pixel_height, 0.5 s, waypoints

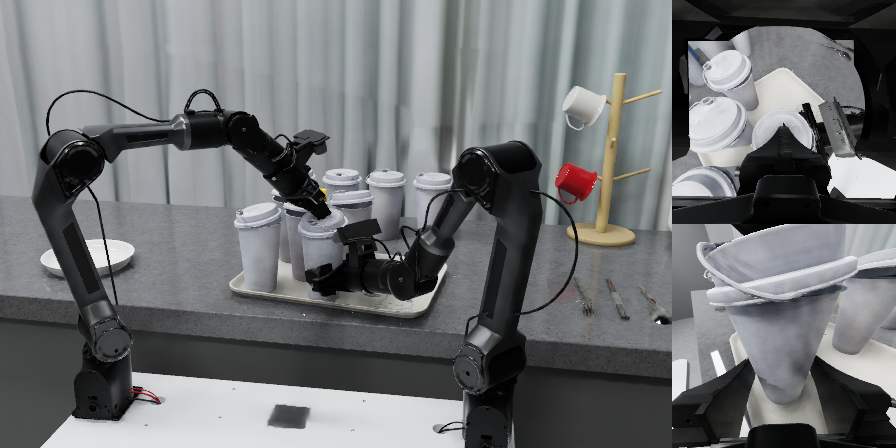R -16 458 1174, -63 22 74, 76 0 65, 67. L -25 343 1177, 60 73 34, 50 -1 -87, 0. Camera 513, 0 30 95, 100 0 0

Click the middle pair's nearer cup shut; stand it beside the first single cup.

R326273053501500500496 L320222148497500505500
